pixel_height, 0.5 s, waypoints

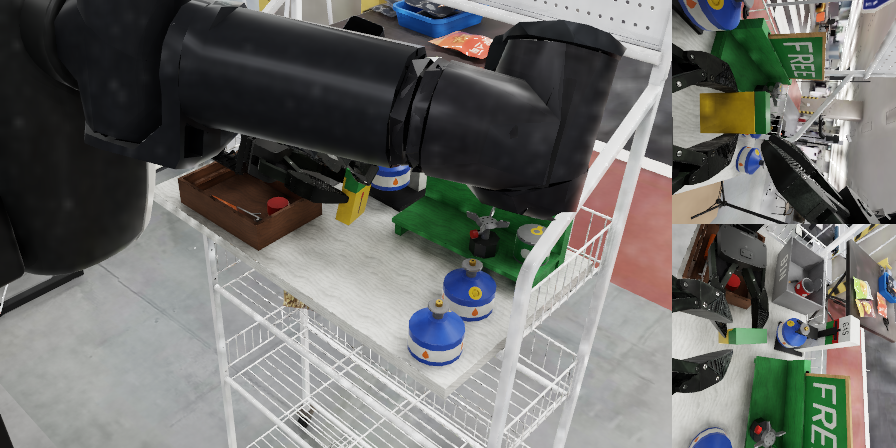R 17 518 877, 21 77 60, 85 16 -50, 37. L 24 574 913, 85 18 -49, -48 -11 -87, 52. Camera 720, 0 57 82, 100 0 0

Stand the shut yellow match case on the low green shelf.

R356183168500500499499 L353192147500500500459
